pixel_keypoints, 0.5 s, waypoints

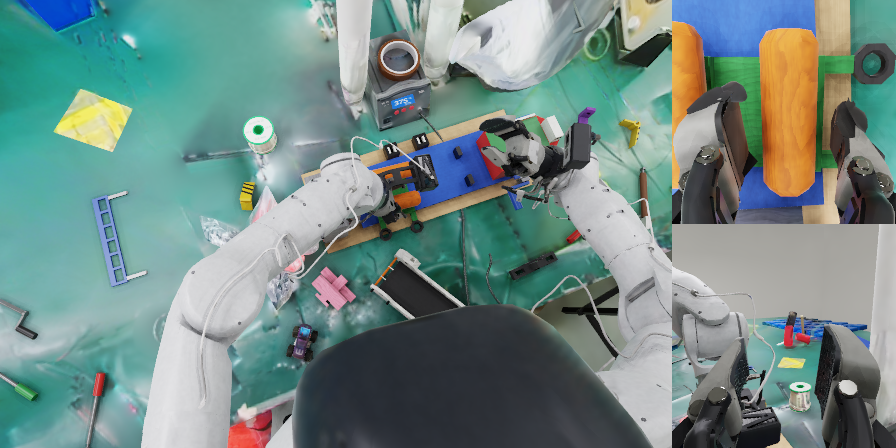R 260 -151 796, -84 -27 -48, 18 -96 22, 46. L 133 -47 1023, 48 7 87, 25 95 -21, 50. Camera 1044, 0 -22 -98

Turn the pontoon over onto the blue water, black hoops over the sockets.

R696403500650393501654344499 L538459503562474507559462497
